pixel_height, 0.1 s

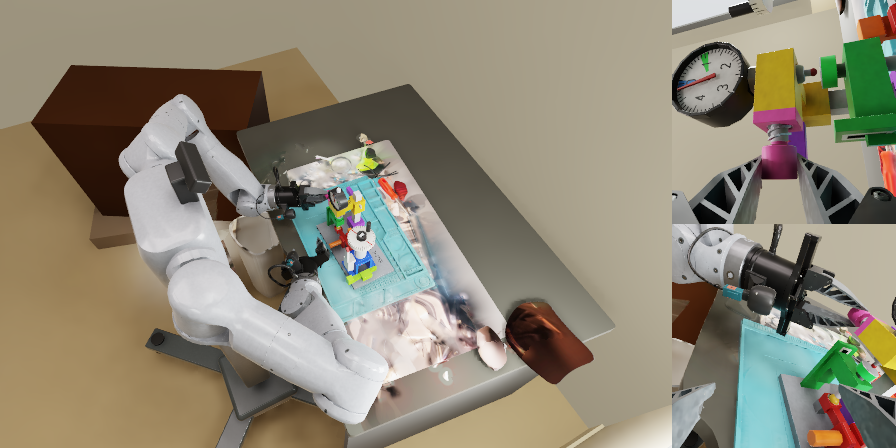R -88 1016 637, -3 31 95, 86 -48 19, 81. L -27 978 800, 97 -22 -10, 24 96 14, 21. Camera 1118, 0 82 57, 100 0 0

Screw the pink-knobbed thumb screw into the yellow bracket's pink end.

R306246101500500500501 L328193140500500500516
